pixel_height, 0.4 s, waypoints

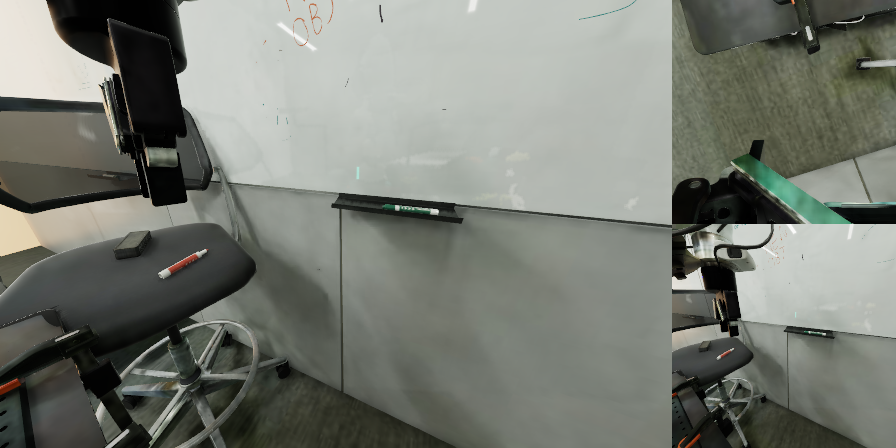R -158 52 188, 1 99 -16, -70 12 70, 89. Camera 302, -1 38 93, 100 2 0

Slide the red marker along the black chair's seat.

R175215191509481502500
